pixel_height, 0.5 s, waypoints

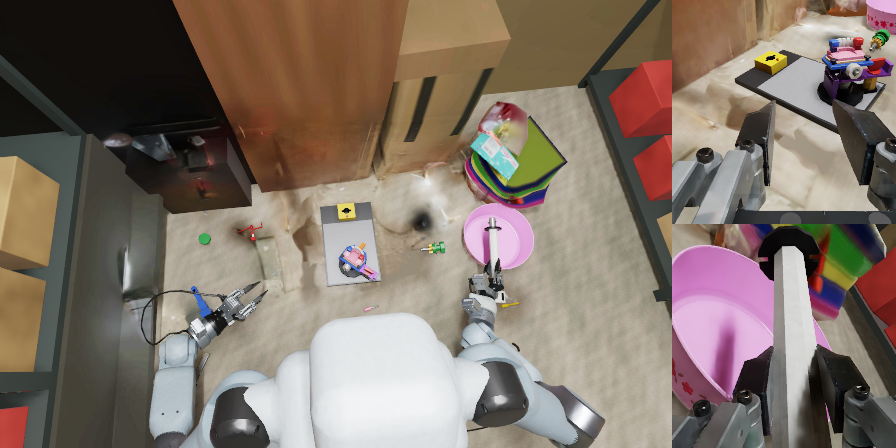R 518 1350 345, 39 26 88, 70 -71 -9, 26. L -252 1262 240, 69 29 66, 69 0 -72, 36. Camera 1493, -1 94 34, 100 1 0

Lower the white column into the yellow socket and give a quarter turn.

R452248163490436482486 L261288231500500500501
